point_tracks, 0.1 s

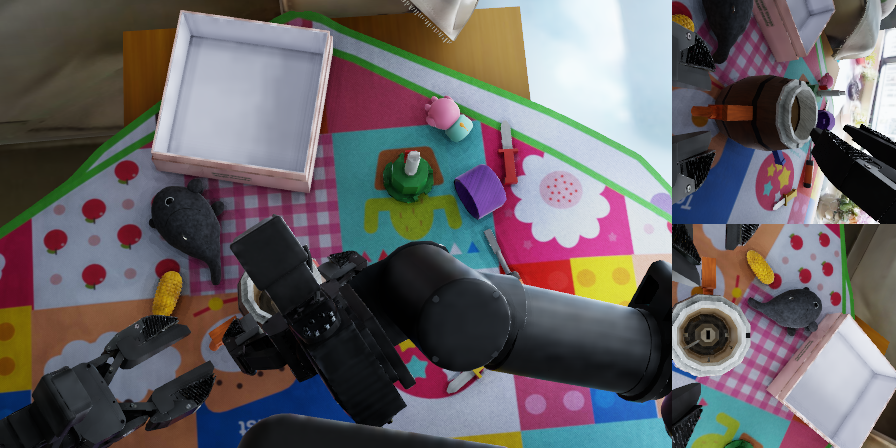R -55 70 972, -28 -20 94, 83 -55 13, 82. L -159 141 1024, 72 -37 59, 58 79 -21, 38. Camera 1115, 0 -23 -97
0: (312.2, 324.8, 0.859)
1: (242.4, 317.9, 0.965)
2: (323.6, 263.4, 0.978)
10: (97.9, 403.8, 0.953)
11: (206.6, 372.9, 1.018)
12: (178.1, 330.1, 1.030)

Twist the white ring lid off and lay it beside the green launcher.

0: (312.1, 324.5, 0.859)
1: (242.3, 317.8, 0.965)
2: (323.5, 263.2, 0.978)
10: (101.7, 399.9, 0.958)
11: (210.2, 369.9, 1.022)
12: (183.3, 327.3, 1.033)
